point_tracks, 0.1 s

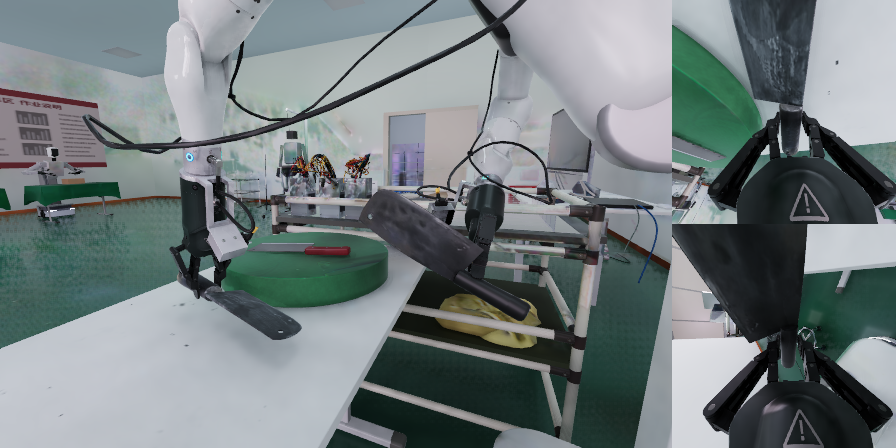R 234 94 528, -40 64 -66, 3 73 69, 31. L -261 131 634, -15 89 42, -69 21 -69, 38. Camera 306, -2 -98 -19
0: (481.3, 233.4, 0.607)
1: (478.7, 270.5, 0.511)
2: (470.5, 288.6, 0.546)
10: (205.6, 236.6, 0.583)
11: (192.7, 293.8, 0.614)
12: (220.9, 283.6, 0.654)

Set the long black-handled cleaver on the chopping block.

0: (481.4, 233.4, 0.607)
1: (476.2, 276.3, 0.521)
2: (472.9, 283.5, 0.535)
10: (204.4, 236.2, 0.583)
11: (200.9, 289.7, 0.627)
12: (210.6, 286.3, 0.641)
